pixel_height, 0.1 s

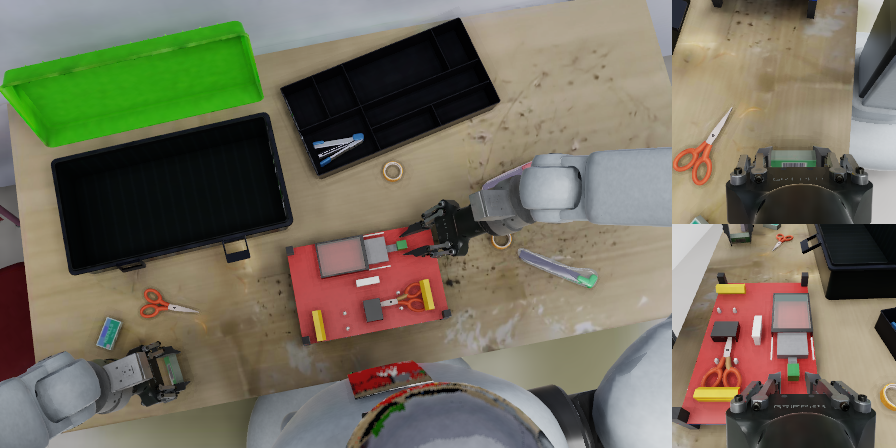R 117 1287 230, -66 74 -13, -19 0 98, 28. L -259 1330 28, 37 92 14, 35 0 -94, 50. Camera 1343, 0 98 20, 100 0 0

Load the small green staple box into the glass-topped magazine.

R406245056500500500500 L185366014494501515459
